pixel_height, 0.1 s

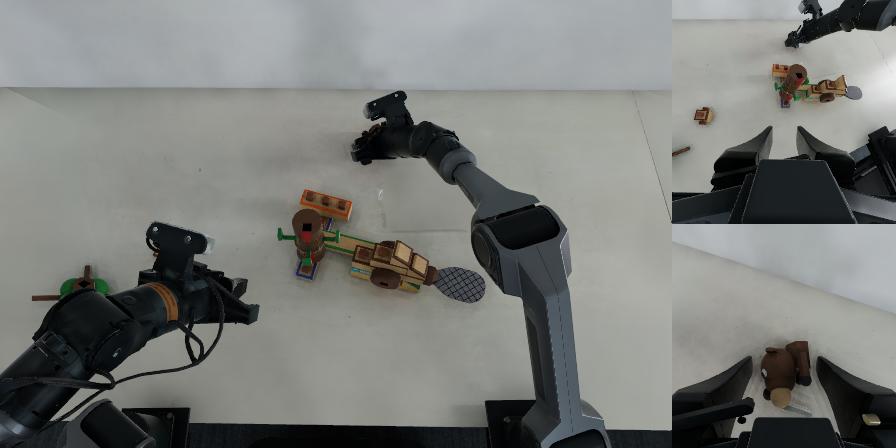R 77 821 563, -37 76 54, 88 10 46, 79. L -147 617 194, 35 81 46, 92 -20 -35, 29. Camera 849, 0 91 42, 100 0 0

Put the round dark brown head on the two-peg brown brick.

R374141028500500500496 L229283232500500500501
